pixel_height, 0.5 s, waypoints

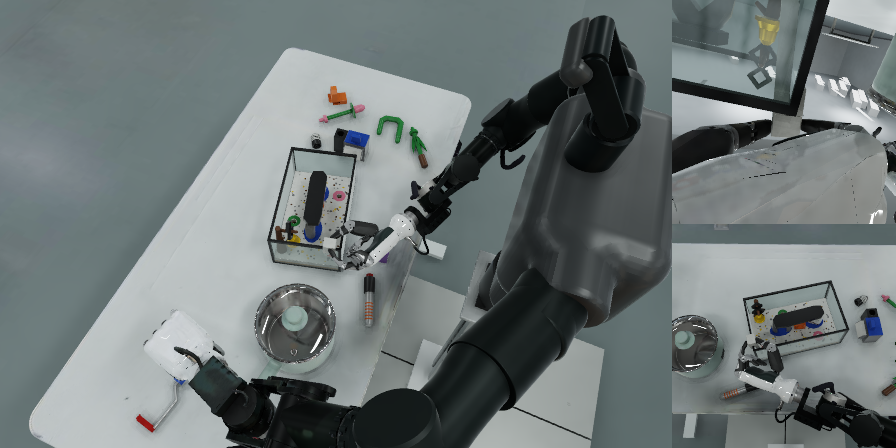R -9 875 468, -99 1 14, -13 23 -96, 22, tips -30 103 191, -31 159 204, -32 117 142, -51 122 141, -69 129 139. L -240 801 258, -10 90 42, -76 -34 55, 43, tips 11 92 200, 12 165 210, 20 115 147, 38 118 146, 56 125 146. Camera 1002, 0 86 51, 100 0 0

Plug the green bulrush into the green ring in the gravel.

R332244120501501498520t500495501i500504501 L197331200500500500505t500500500i500499500
